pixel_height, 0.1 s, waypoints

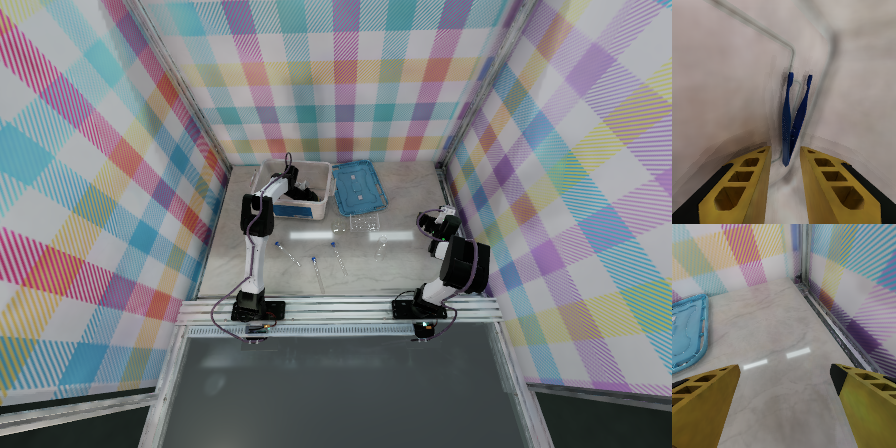R 412 877 542, 15 45 88, 97 13 -22, 93. L -118 938 661, 63 78 5, 76 -63 15, 26. Camera 963, -1 86 51, 100 2 0

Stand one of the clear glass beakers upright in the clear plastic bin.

R434218086500500500500 L312198063505499499500
